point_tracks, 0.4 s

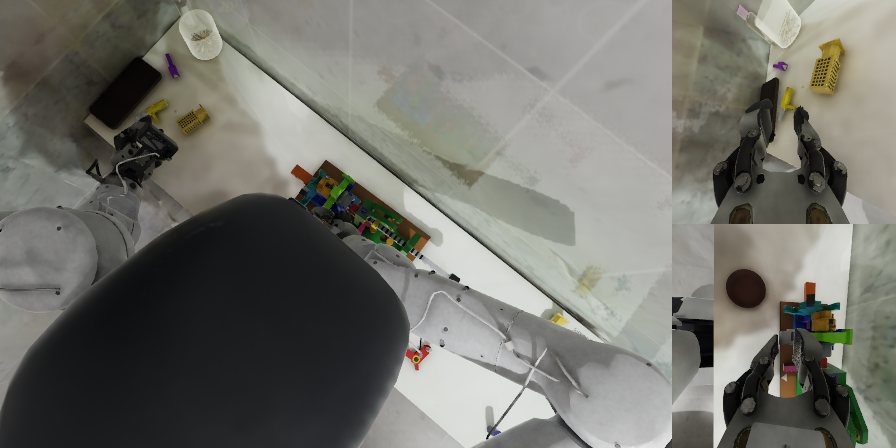R -36 -3 894, -41 -37 83, 59 -80 -6, 20. L -384 -197 989, 13 -84 52, 60 48 64, 27. Camera 994, 0 -18 -98
0: (344.3, 248.9, 0.793)
1: (310.5, 231.0, 0.895)
2: (323.2, 213.6, 0.892)
10: (128.9, 174.4, 0.927)
11: (159.0, 135.2, 1.004)
12: (139.4, 121.1, 0.974)

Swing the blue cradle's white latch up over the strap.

0: (353.7, 235.2, 0.786)
1: (318.7, 218.3, 0.888)
2: (331.3, 201.1, 0.885)
10: (128.9, 174.3, 0.926)
11: (159.2, 135.3, 1.004)
12: (139.1, 120.9, 0.973)
